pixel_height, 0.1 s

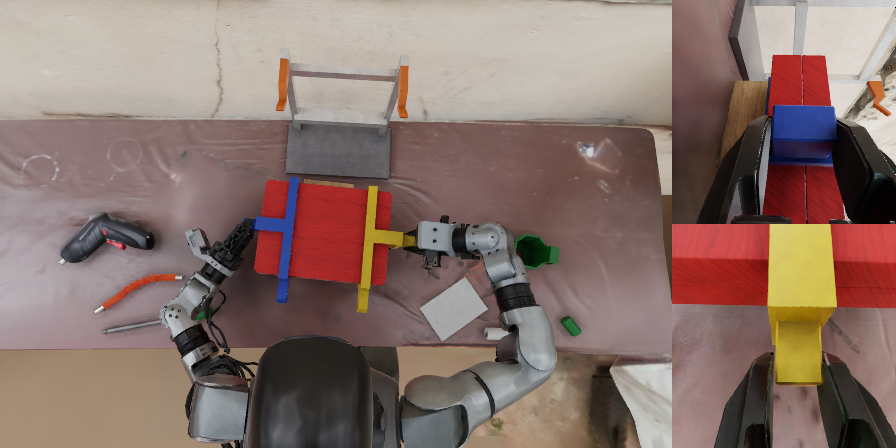R 165 783 102, -72 69 7, 9 0 100, 20. L -159 781 136, 57 0 82, 1 -100 0, 32. Camera 860, 2 98 17, 100 -2 0

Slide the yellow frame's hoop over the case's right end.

R404242075500499500480 L250225079500500500468
